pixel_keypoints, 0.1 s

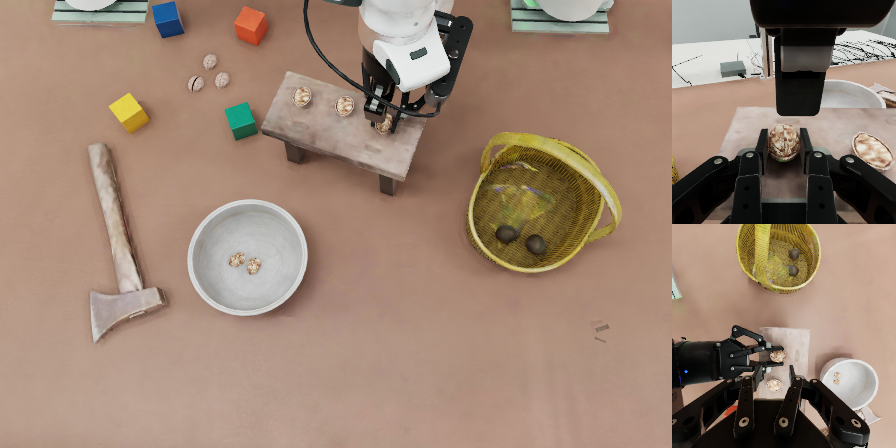R 74 -190 861, 1 29 96, -34 90 -27, 49. L 81 -168 922, -33 95 -1, -94 -32 11, 32. Camera 1033, -1 -31 -95

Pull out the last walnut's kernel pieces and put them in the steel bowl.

R557258513557301511544351511 L571248502543347502554353506
